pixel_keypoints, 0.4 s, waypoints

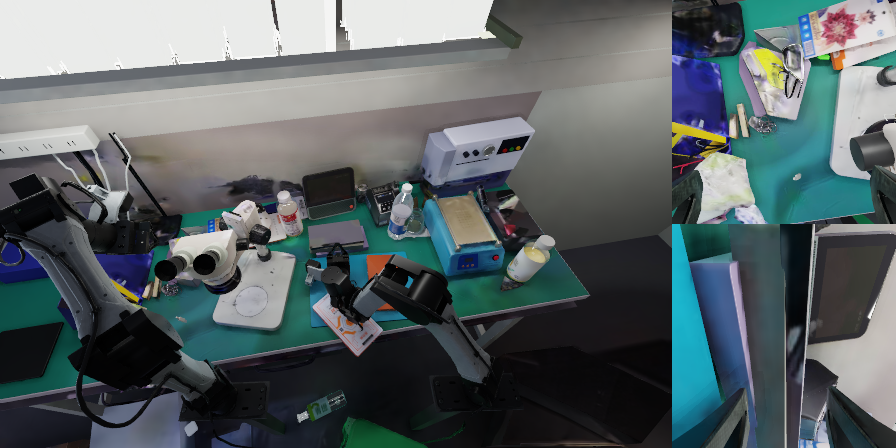R 5 90 971, -4 -67 75, -6 -74 -67, 47. L -459 40 678, -2 16 99, 100 -3 2, 98. Camera 862, -2 -62 -78

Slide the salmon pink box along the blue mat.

R505590428503558442502531436 L256517500326525500269528500
